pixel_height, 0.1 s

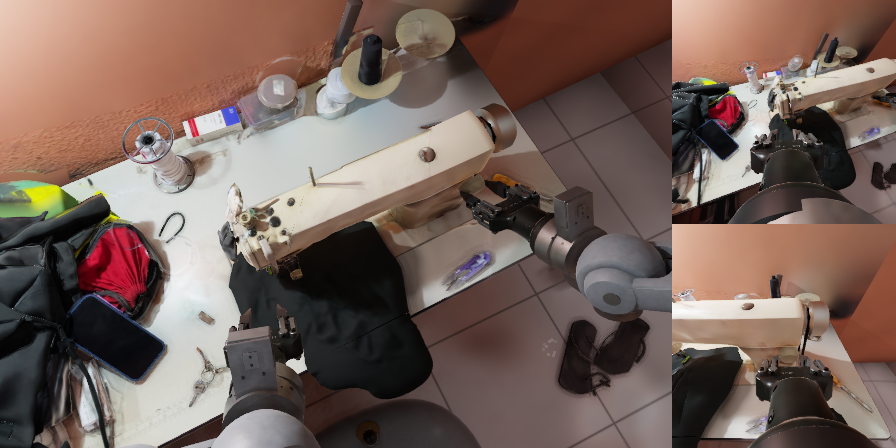R 244 761 326, -36 65 67, 90 4 44, 46. L -101 667 98, -14 81 57, 98 5 17, 38. Camera 878, 0 95 32, 100 0 0

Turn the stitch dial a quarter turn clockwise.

R474188117494500513454 L264311212500500500501
